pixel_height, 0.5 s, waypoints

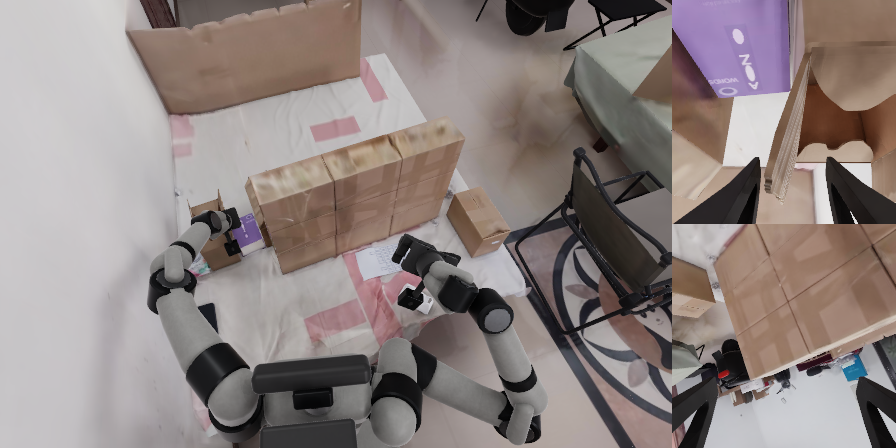R 173 751 410, -4 63 78, -91 -35 24, 89. L -397 1047 680, -21 83 52, -92 1 -39, 40. Camera 1228, -2 84 54, 100 2 0

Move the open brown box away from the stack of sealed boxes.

L226223166498501501460
